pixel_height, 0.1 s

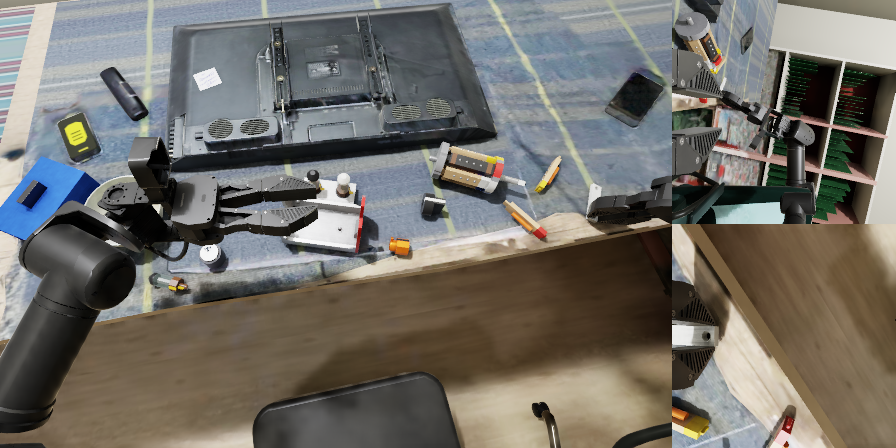R 531 669 305, -20 94 29, -91 -28 31, 20. L -38 455 224, 100 1 9, 9 -18 -98, 29. Camera 691, 0 92 39, 100 0 0

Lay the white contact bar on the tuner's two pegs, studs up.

R599214021500500499480 L308203236500500500501
